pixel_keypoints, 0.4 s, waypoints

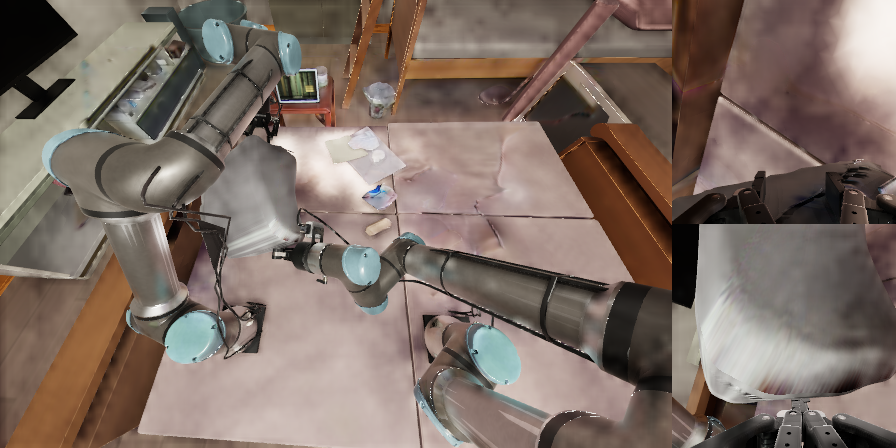R -174 85 574, -76 2 65, 65 15 75, 1. L -287 -300 717, -21 75 62, 85 -17 49, 57. Camera 766, -2 -42 -91

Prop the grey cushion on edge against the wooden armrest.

R457549523432541523435541512 L422332517431385509413383516
